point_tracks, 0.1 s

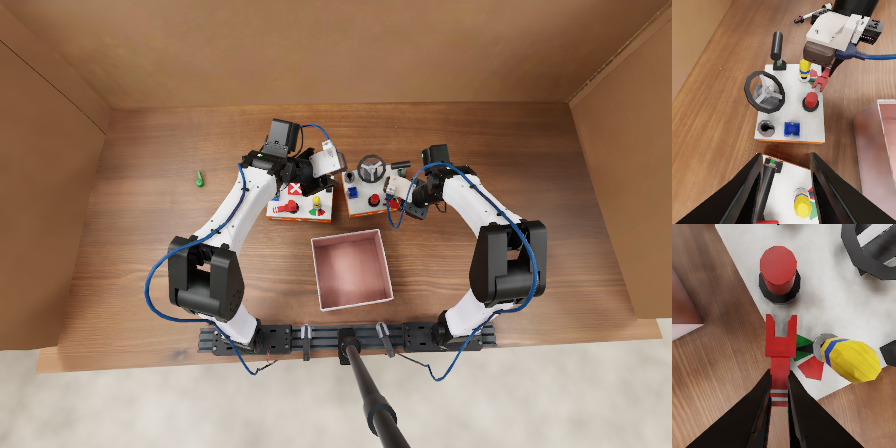R 191 -51 894, -33 18 93, 32 -90 29, 13. L -9 -121 793, 68 -1 73, 24 95 -21, 39. Camera 899, 0 -31 -95
0: (427.1, 195.2, 0.783)
1: (400.7, 211.5, 0.889)
2: (403.7, 201.3, 0.899)
10: (296.2, 171.3, 0.705)
11: (335.3, 187.4, 0.787)
12: (329.8, 166.1, 0.799)

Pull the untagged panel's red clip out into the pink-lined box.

0: (430.3, 196.9, 0.775)
1: (404.0, 210.7, 0.884)
2: (405.8, 204.6, 0.889)
10: (296.2, 171.2, 0.705)
11: (335.3, 187.3, 0.787)
12: (329.7, 166.0, 0.799)
